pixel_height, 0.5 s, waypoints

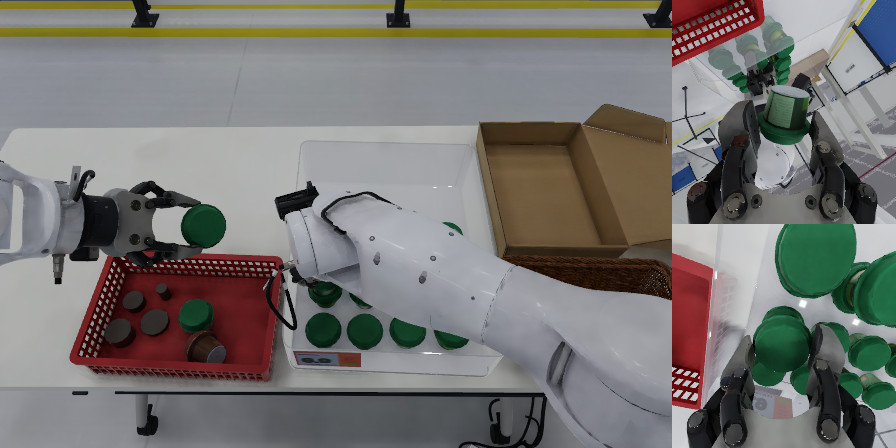R -32 685 381, -11 94 32, 95 0 31, 61. L -198 513 358, 63 67 40, 0 -51 86, 54. Camera 773, -1 82 57, 100 2 0

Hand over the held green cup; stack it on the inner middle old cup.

R329262138501499503506 L204227259499497498490
